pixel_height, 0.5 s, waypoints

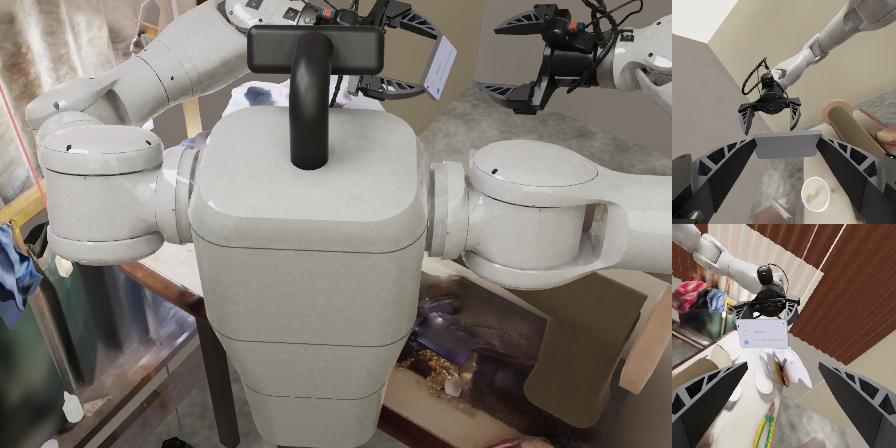R 225 681 976, -81 32 49, 32 -45 83, 89. L 130 678 969, 94 7 -33, -31 54 -78, 83. Camera 1093, 0 72 69, 100 0 0

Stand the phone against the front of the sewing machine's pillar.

R494056422503495500500 L427053422498496496485
